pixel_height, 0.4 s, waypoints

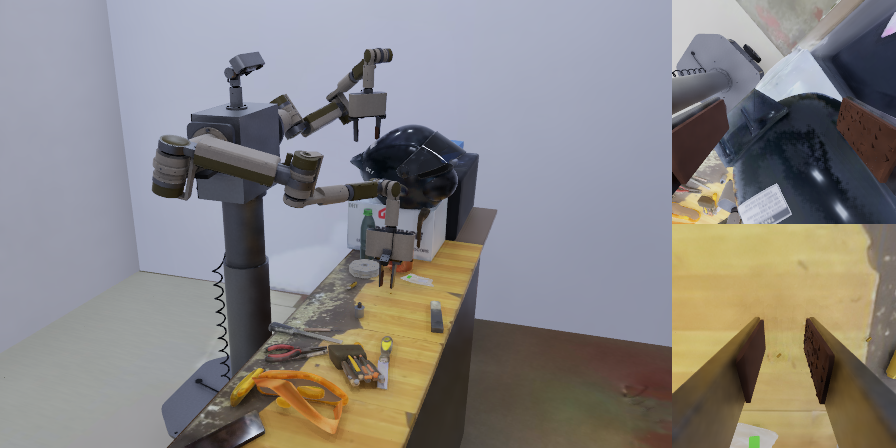R 160 820 1704, -6 98 -17, -93 1 36, 29. L 117 466 2244, -1 100 0, 89 1 45, 84. Camera 872, 0 34 94, 100 0 0

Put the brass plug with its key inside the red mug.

R354272050488513505499 L367137406500500500500
